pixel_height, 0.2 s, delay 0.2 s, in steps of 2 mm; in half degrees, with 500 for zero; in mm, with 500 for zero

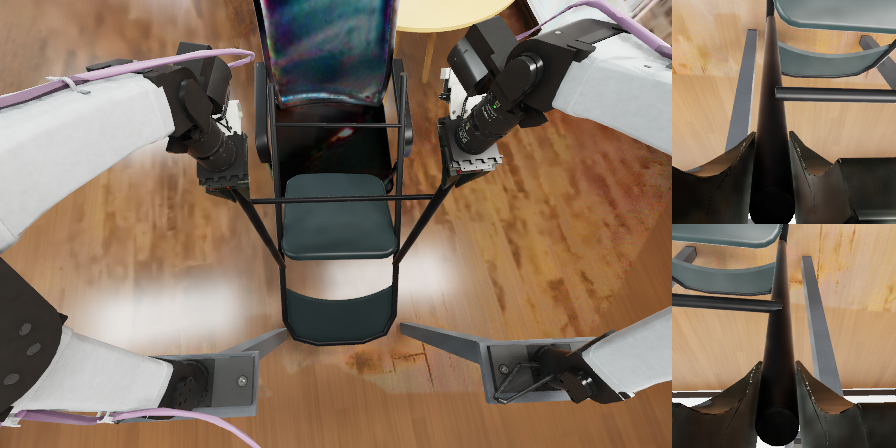R 225 461 226, -2 100 9, 99 1 12, 23. L -173 489 206, 4 99 10, 99 -5 11, 24. Camera 1476, 2 96 29, 100 -2 0

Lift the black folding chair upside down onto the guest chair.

R454194487517506488477 L242208475515497507476
